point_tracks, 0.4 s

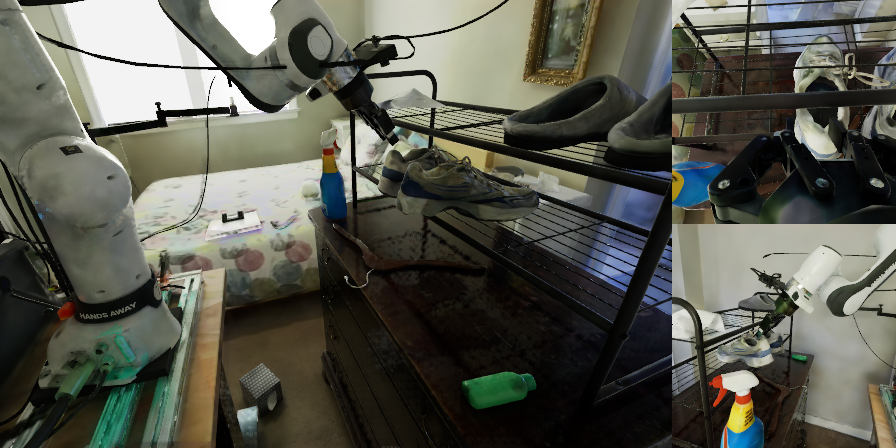R 122 -203 764, 62 56 55, 32 46 -83, 44. Camera 440, -6 -90 -43
0: (358.6, 97.4, 0.698)
1: (382.4, 134.1, 0.791)
2: (394.8, 140.6, 0.738)

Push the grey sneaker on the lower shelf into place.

0: (335.8, 72.9, 0.659)
1: (359.7, 111.8, 0.771)
2: (380.0, 121.6, 0.683)
